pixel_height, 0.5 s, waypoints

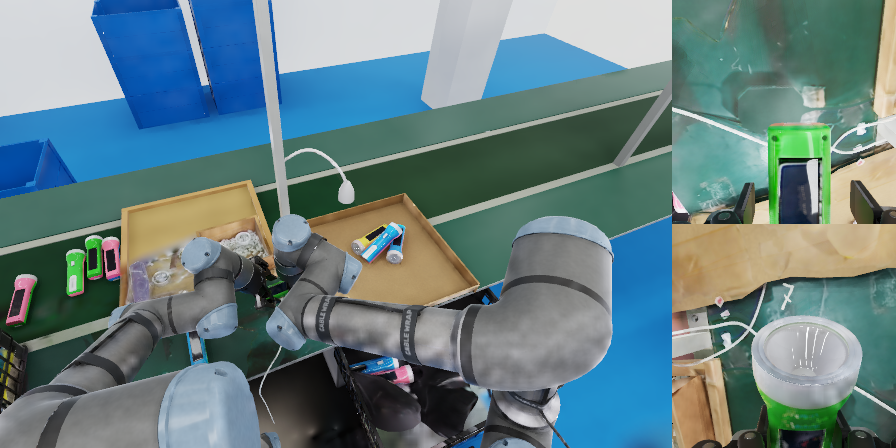R -111 813 556, -9 96 25, 27 26 -93, 42. L -157 828 550, 36 88 32, -24 -24 94, 66. Camera 962, 1 72 70, 100 -1 0

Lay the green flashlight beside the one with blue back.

R292285148500500500459 L276291129500500500435
